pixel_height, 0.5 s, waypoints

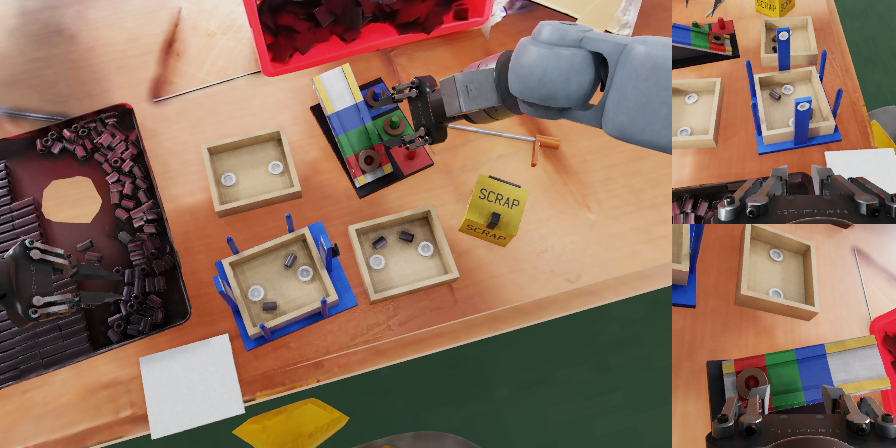R 66 739 435, -57 79 23, -24 -43 87, 47. L -267 666 170, 62 77 15, 23 1 -97, 22. Camera 837, 0 94 35, 100 0 0

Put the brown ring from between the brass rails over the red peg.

R375154063500501501501 L114287172500500500501
